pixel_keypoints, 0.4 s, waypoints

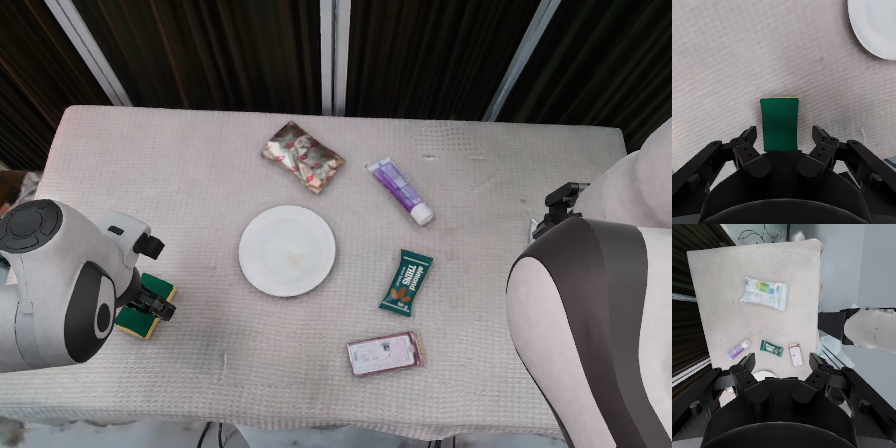R 231 56 535, -1 34 94, -6 94 -34, 85. L -322 132 812, 0 40 92, 92 37 -16, 85. Camera 848, 1 -38 -92

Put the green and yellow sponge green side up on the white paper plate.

L282588523335635522285601519
